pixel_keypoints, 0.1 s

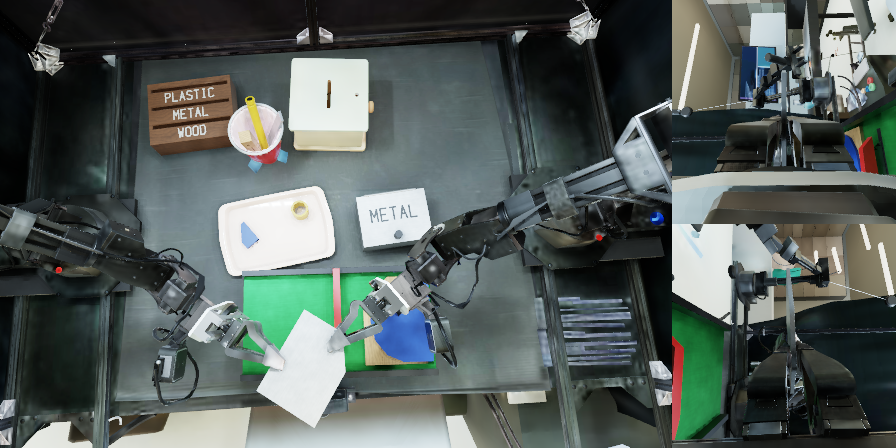R -4 168 605, -75 65 -12, -1 -19 -98, 4. L -80 194 601, 80 58 -14, 2 20 98, 4. Camera 852, -1 -21 -98

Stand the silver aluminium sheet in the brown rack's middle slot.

R558592495495676489495677497 L381626502447701500444704507
